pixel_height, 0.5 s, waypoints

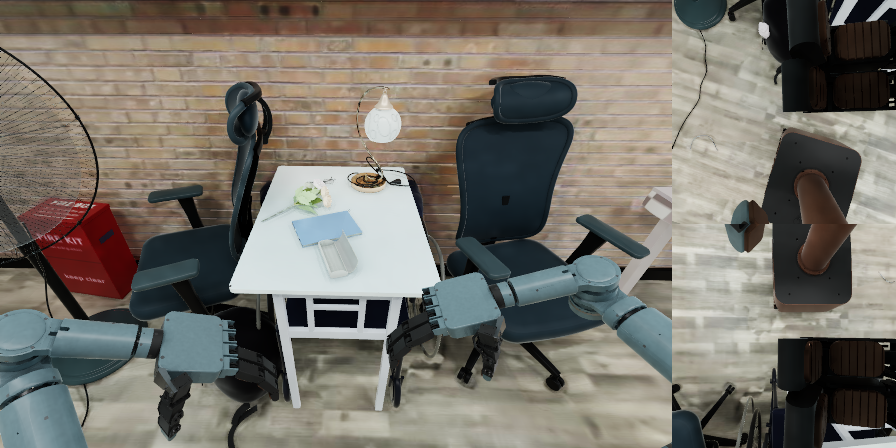R 217 552 344, 30 94 -16, 83 -34 -43, 144, tips -79 -42 124, -124 -202 93, -100 -217 87, -14 -81 61, 5 -92 53. L -216 554 263, -38 89 -24, 67 44 59, 146, tips -82 47 121, -118 210 87, -92 222 83, -12 82 61, 8 92 53. Base. Head 0 36. Camera 661, 0 58 82, 100 0 0

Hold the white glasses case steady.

R452359109500500500501t500500500i499499498m500499499r500500500 L207404108500500500501t501500500i500500500m500500499r500500500l500500500 B525499500
